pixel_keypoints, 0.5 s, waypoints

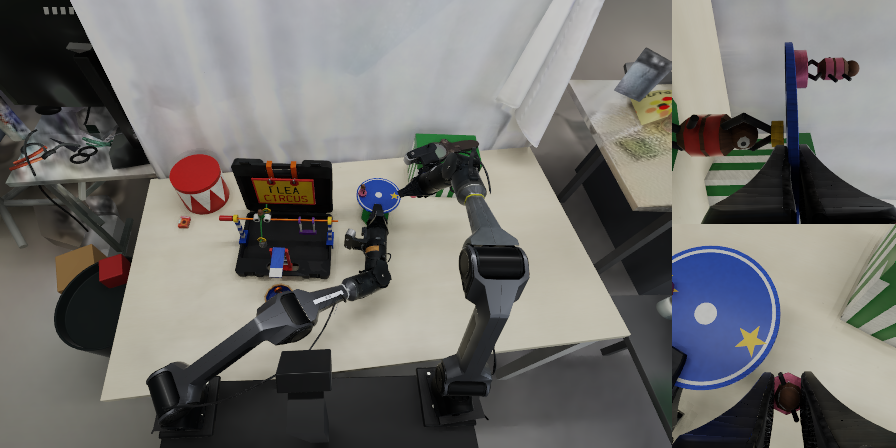R 221 -99 976, -22 10 97, 90 -36 25, 15. L 119 -42 1021, 10 -83 54, 0 -54 -84, 5. Camera 950, 0 -54 -84

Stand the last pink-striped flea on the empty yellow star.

R581427508563441513569439507 L539532500541476504540481496
